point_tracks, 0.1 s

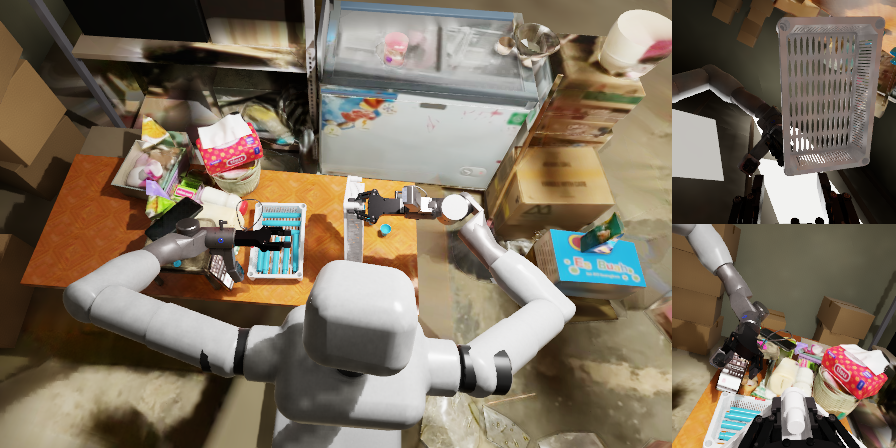R 43 -48 1070, -100 -3 9, 5 -98 20, 22. L -137 40 1114, 100 1 10, -7 -54 84, 50. Camera 1257, 1 -46 -89
0: (397.9, 207.3, 1.059)
1: (351.8, 213.7, 1.066)
2: (352.5, 198.3, 1.074)
10: (241.9, 238.3, 1.102)
11: (286.6, 231.5, 1.143)
12: (285.9, 246.1, 1.084)

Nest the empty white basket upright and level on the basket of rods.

0: (399.2, 205.9, 1.063)
1: (353.3, 206.9, 1.068)
2: (353.8, 199.6, 1.072)
10: (241.9, 238.2, 1.102)
11: (286.6, 231.4, 1.143)
12: (285.9, 246.0, 1.084)
